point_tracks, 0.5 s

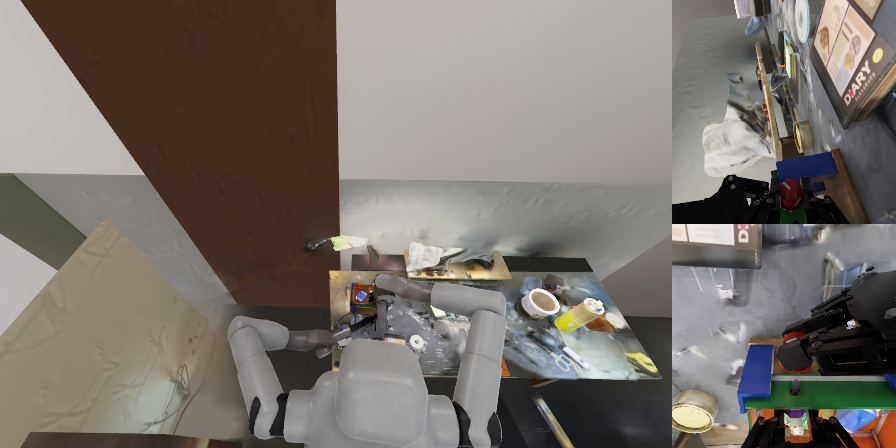R 180 346 1170, 3 48 88, -100 -6 7, 19. L 175 403 1131, 89 -24 39, -16 63 76, 19. Camera 1197, -1 -65 -76
0: (379.8, 295.7, 1.065)
1: (381.2, 302.5, 1.169)
2: (372.2, 301.8, 1.172)
10: (352.6, 329.3, 1.084)
11: (375.8, 320.0, 1.145)
12: (378.3, 316.7, 1.116)

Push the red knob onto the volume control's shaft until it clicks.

0: (379.9, 296.8, 1.063)
1: (379.2, 303.3, 1.167)
2: (374.6, 302.9, 1.169)
10: (352.9, 326.5, 1.091)
11: (376.4, 316.6, 1.145)
12: (377.7, 314.8, 1.130)
